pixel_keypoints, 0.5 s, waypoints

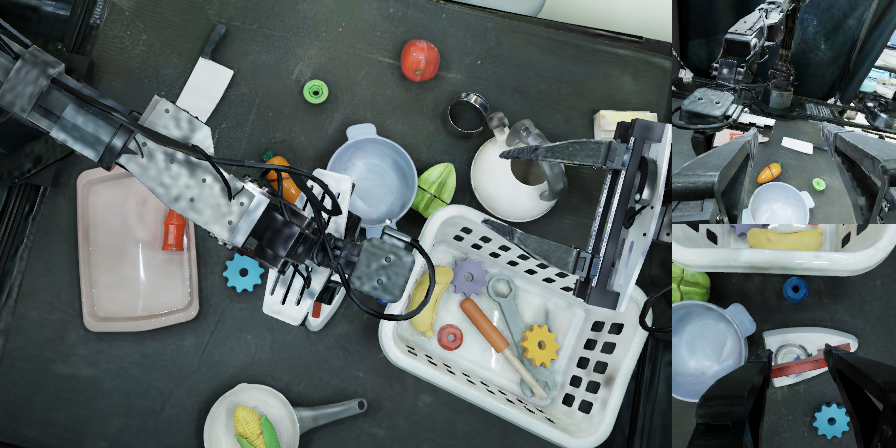R 7 45 634, 40 25 88, -35 93 -11, 40. L 137 -27 462, -97 -23 2, 23 -97 -11, 49. Camera 753, 1 -16 -99

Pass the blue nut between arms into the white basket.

R498570633545564610534628609 L807501503676387503653516505
